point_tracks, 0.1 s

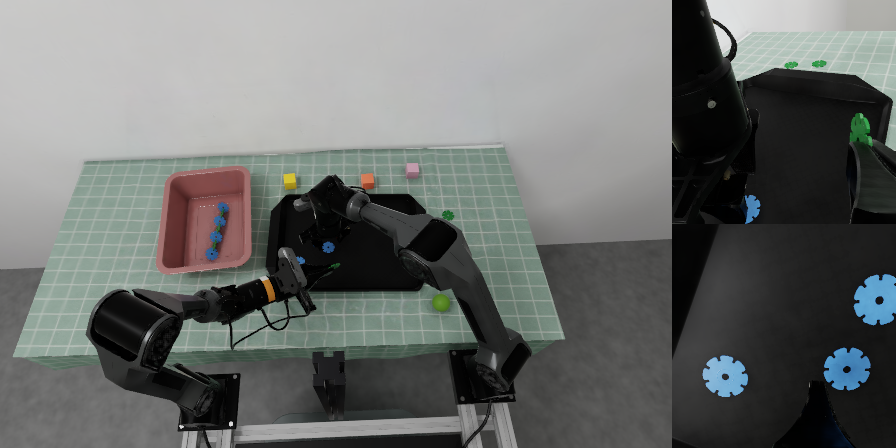R -19 43 992, -2 48 88, 91 -35 21, 47. L -23 103 858, 84 -25 48, 44 84 -33, 1. Camera 932, -1 -49 -87
0: (328.5, 217.7, 0.887)
1: (316.4, 245.5, 0.985)
2: (340.3, 236.1, 1.000)
10: (276.4, 288.4, 0.800)
11: (327.9, 274.8, 0.855)
12: (323.8, 266.4, 0.862)

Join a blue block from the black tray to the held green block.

0: (329.0, 218.0, 0.889)
1: (316.8, 245.3, 0.988)
2: (340.8, 235.9, 1.002)
10: (276.4, 288.4, 0.800)
11: (327.8, 274.6, 0.855)
12: (323.9, 266.7, 0.861)
